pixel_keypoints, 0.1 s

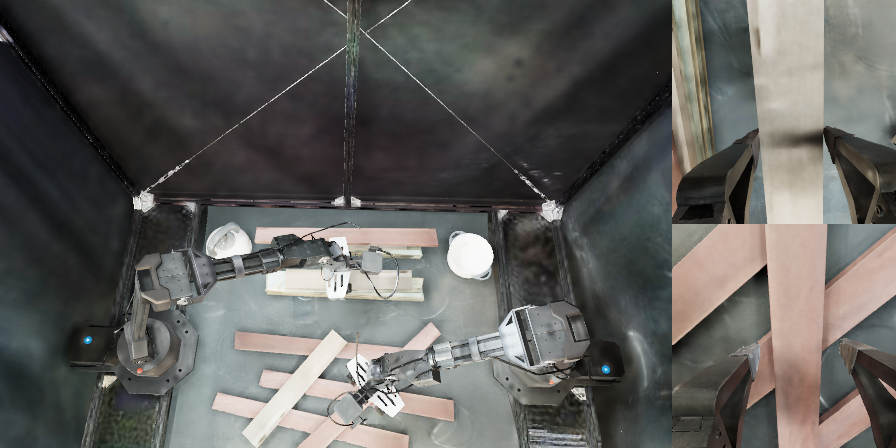R 70 407 1145, -20 56 81, -67 -68 30, 62. L 26 139 1222, 29 38 88, -2 92 -39, 50. Camera 1251, 0 -41 -91

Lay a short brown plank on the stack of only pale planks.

R544732511544775509519732512 L495565515507603516507571513
